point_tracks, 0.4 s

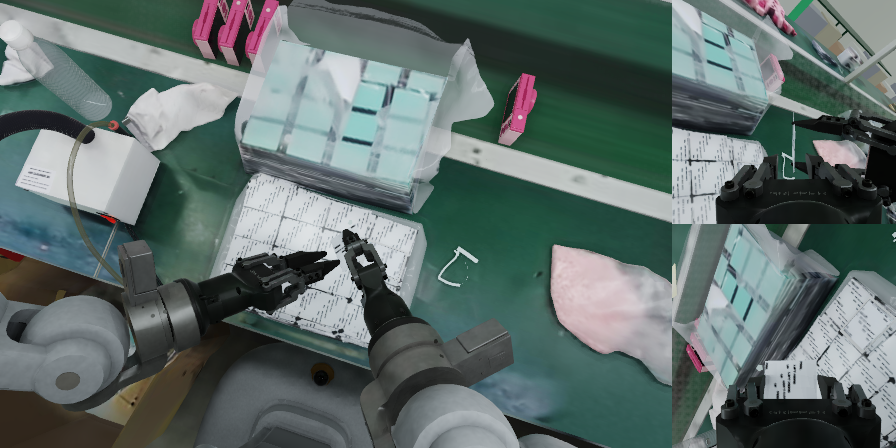R 24 35 581, -23 -47 85, 29 80 52, 57. L -14 47 573, 82 -26 50, 56 30 -77, 30. Camera 755, -1 -22 -98
0: (382.1, 306.6, 0.479)
1: (345.7, 227.6, 0.561)
2: (361.0, 271.3, 0.601)
10: (241.5, 289.6, 0.513)
11: (336.5, 266.0, 0.553)
12: (315.8, 252.4, 0.592)

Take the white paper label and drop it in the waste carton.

0: (382.0, 306.6, 0.479)
1: (347.4, 232.3, 0.565)
2: (359.6, 267.2, 0.597)
10: (263.5, 282.4, 0.525)
11: (352.7, 258.6, 0.569)
12: (335.1, 248.0, 0.601)
